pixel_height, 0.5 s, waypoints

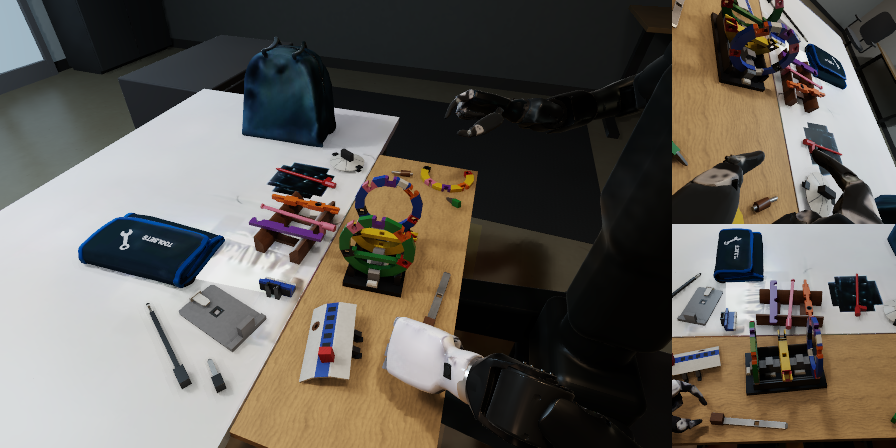R 267 390 827, -79 45 -42, -61 -68 41, 39, tips 9 88 177, 9 146 190, -6 89 119, -24 94 123, -44 99 121. L 140 530 380, 29 70 65, -91 -1 42, 31, tips -14 98 176, -12 153 180, 3 103 116, 23 104 115, 41 111 118. Camera 570, 0 63 77, 100 0 0

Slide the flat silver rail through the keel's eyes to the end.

R455125180500500500505t500501500i500500500r500500500 L427327017500500500499
